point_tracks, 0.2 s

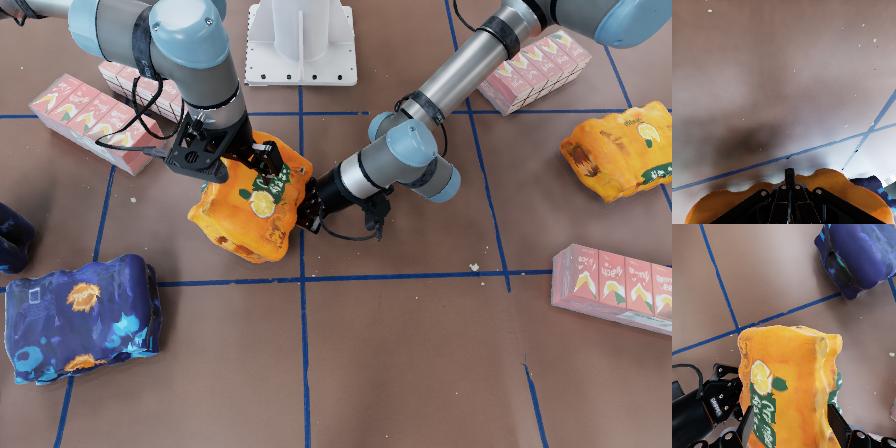R -159 -82 739, 1 44 90, -96 -24 13, 88. L -94 -6 853, -72 41 56, -4 78 -62, 1. Camera 791, 5 -42 -90
0: (226.4, 132.2, 0.631)
1: (272.8, 183.4, 0.732)
2: (214.5, 169.3, 0.746)
10: (331.8, 193.8, 0.786)
11: (288.1, 224.8, 0.847)
12: (289.3, 216.8, 0.860)

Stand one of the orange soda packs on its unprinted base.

0: (257.2, 134.4, 0.619)
1: (296.0, 185.6, 0.724)
2: (235.6, 169.4, 0.731)
10: (356.5, 195.4, 0.774)
11: (310.0, 226.2, 0.835)
12: (310.8, 218.3, 0.847)
